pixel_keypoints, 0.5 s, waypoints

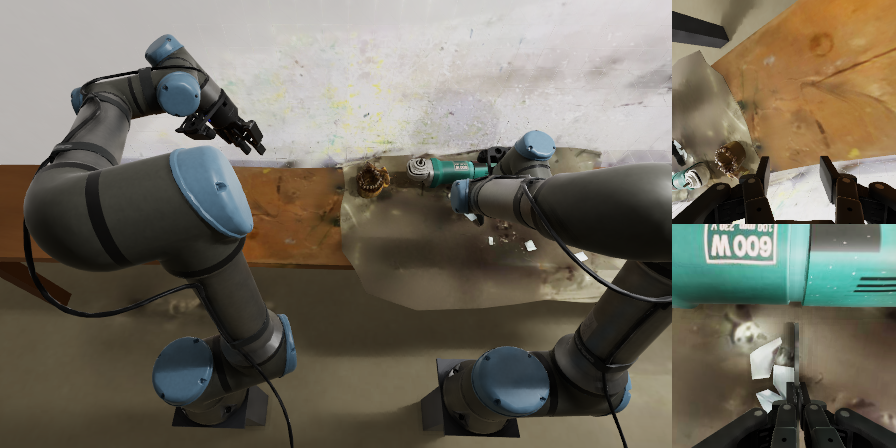R 413 -52 1122, -8 37 92, 99 -5 10, 6. L -214 -193 1003, 43 53 73, -81 -12 57, 51. Camera 953, -1 -53 -85

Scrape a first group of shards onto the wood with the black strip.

R648446497623476496636474499 L389340500411390498427390502
